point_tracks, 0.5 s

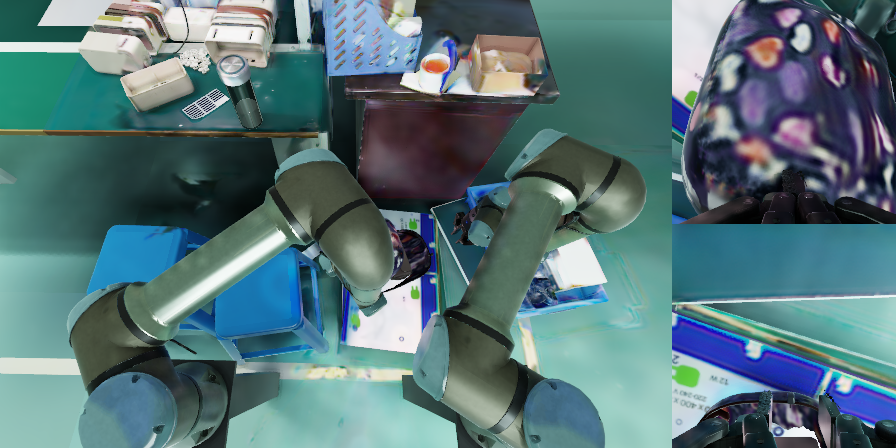R 480 52 1278, -12 44 89, 27 88 -40, 36. L 169 76 1159, 29 17 94, -63 -71 32, 0. Camera 1531, -1 -41 -91
0: (472.0, 223.7, 1.171)
1: (454.0, 230.9, 1.289)
2: (459.9, 243.4, 1.267)
10: (377.2, 241.2, 1.046)
11: (381.0, 243.1, 1.162)
12: (384.8, 247.3, 1.155)

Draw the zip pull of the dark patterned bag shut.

0: (470.1, 225.0, 1.177)
1: (452.3, 232.0, 1.295)
2: (458.2, 244.5, 1.273)
10: (399.6, 244.0, 1.148)
11: (401.8, 246.8, 1.263)
12: (404.8, 250.9, 1.256)
